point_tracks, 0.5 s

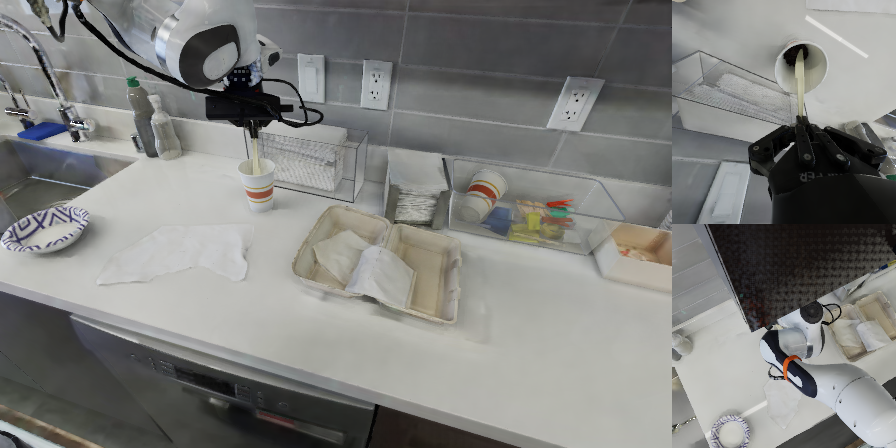R -195 -219 779, -7 42 91, -100 3 -9, 6. Camera 667, 3 -78 -62
0: (245.0, 92.8, 0.670)
1: (259.9, 132.1, 0.780)
2: (248.6, 132.2, 0.778)

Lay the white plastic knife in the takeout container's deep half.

0: (248.2, 52.2, 0.687)
1: (260.6, 105.4, 0.778)
2: (252.1, 105.3, 0.777)
